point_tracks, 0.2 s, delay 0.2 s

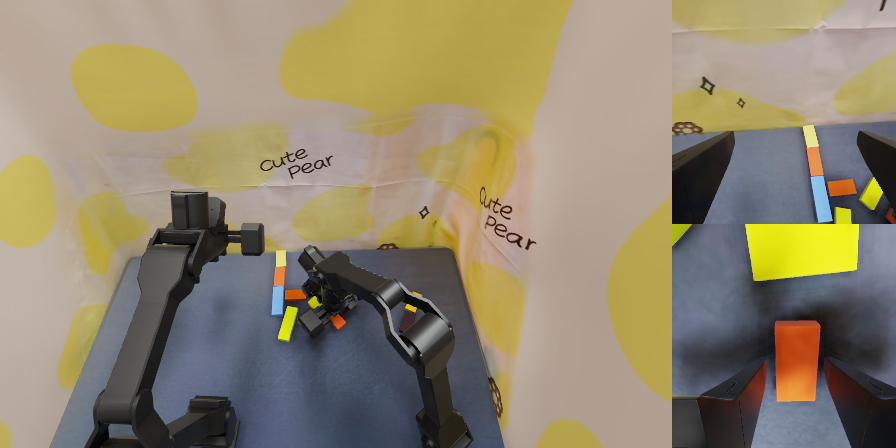R -3 243 902, 1 62 79, 76 -51 39, 40. L -232 16 745, 4 -18 98, 100 2 -3, 86. Camera 877, -1 -63 -78
0: (334.3, 296.2, 0.807)
1: (326.0, 324.1, 0.890)
2: (343.5, 310.0, 0.913)
10: (206.0, 245.1, 0.627)
11: (252.8, 232.2, 0.743)
12: (204.5, 231.1, 0.746)

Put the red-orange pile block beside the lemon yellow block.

0: (333.9, 281.1, 0.751)
1: (325.2, 312.3, 0.834)
2: (343.7, 297.7, 0.857)
10: (205.9, 245.1, 0.627)
11: (252.8, 232.1, 0.743)
12: (204.5, 231.0, 0.746)
